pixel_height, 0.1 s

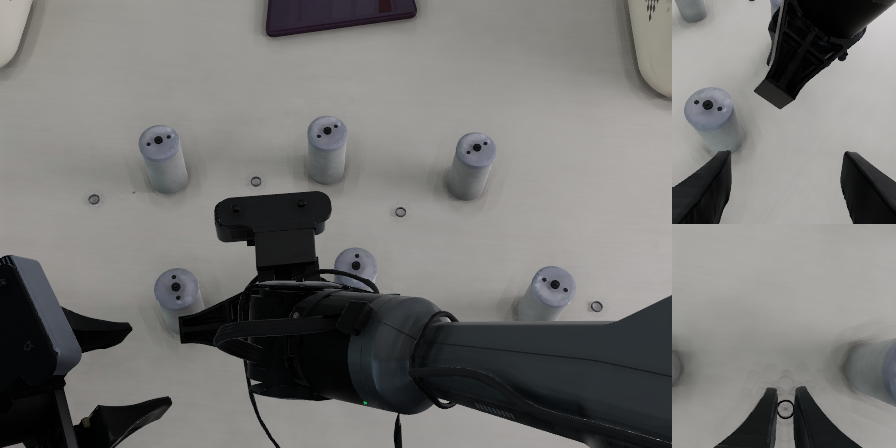R -18 657 262, -5 90 44, 99 0 11, 12. L -130 600 189, 67 63 39, 51 -1 -86, 61. Camera 701, 3 89 46, 100 -3 0

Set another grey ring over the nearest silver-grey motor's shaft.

R289309044500500500499 L129373100500500500501
